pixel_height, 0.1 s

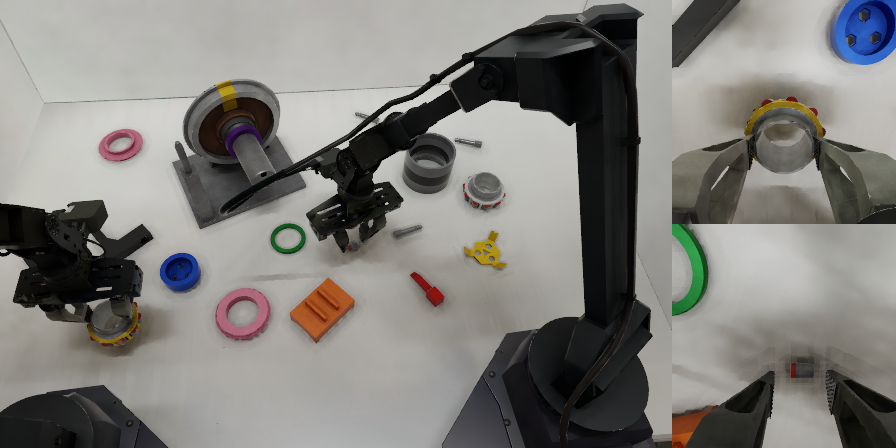R 22 691 434, -4 100 -3, 88 5 47, 32. L -333 641 281, 0 100 -1, 100 0 8, 50. Camera 715, -1 83 56, 100 1 0

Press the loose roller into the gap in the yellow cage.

R353243020500501500499 L108315074500500500457
